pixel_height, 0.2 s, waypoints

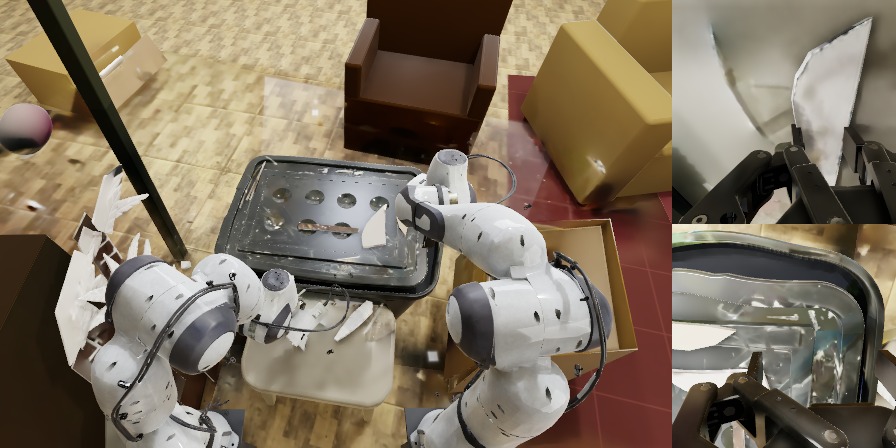R 265 992 632, 0 100 0, -8 0 -100, 88. L -155 1198 415, 0 100 0, -65 0 -76, 34. Camera 1177, -1 83 56, 100 1 0

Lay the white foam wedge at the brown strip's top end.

R425235185500500500499 L289318029501500499466
